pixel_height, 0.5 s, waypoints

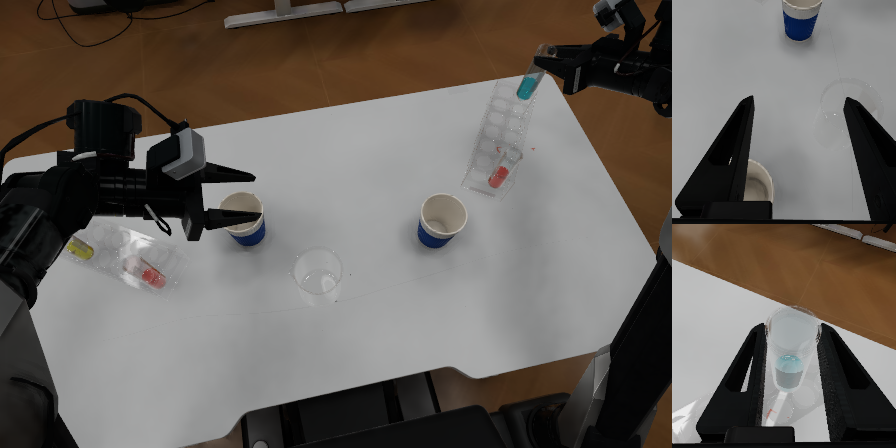R 347 484 531, -56 42 71, 79 0 62, 29. L -117 475 263, 89 42 19, 21 0 -98, 52. Camera 702, 0 90 43, 100 0 0

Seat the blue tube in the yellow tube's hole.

R551059202501504500471 L242195232501499500501
